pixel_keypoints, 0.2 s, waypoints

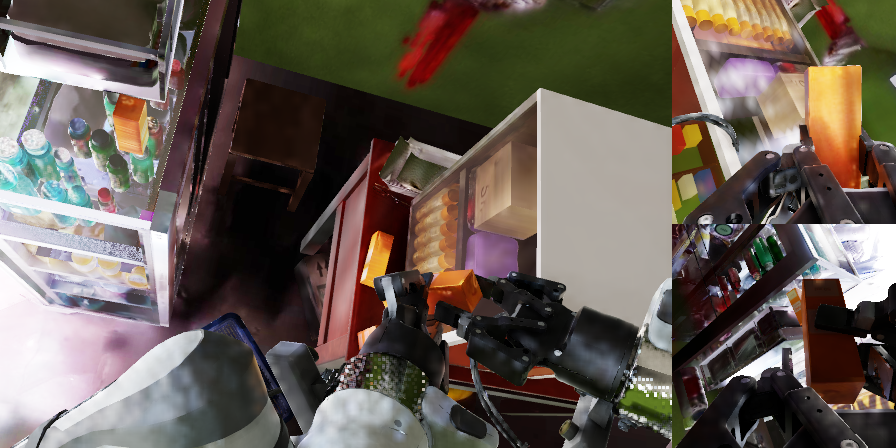R 125 75 575, -84 -32 45, -55 43 -72, 58. L 100 77 593, 34 -38 86, -38 -89 -24, 32. Camera 1751, 27 -31 -91

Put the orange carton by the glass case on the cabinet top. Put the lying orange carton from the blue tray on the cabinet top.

R779706467666602469641661472 L566706499589594505595618493
